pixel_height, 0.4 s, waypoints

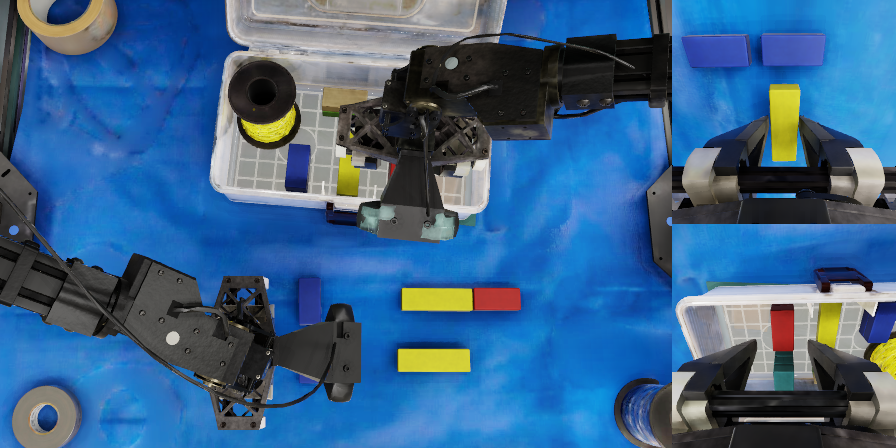R 77 697 224, 0 100 0, -99 1 10, 51. L -99 748 13, -2 100 1, 0 1 -100, 26. Camera 787, 0 98 21, 100 0 0

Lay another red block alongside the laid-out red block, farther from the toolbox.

R403165060500498500499 L260356022499499499488
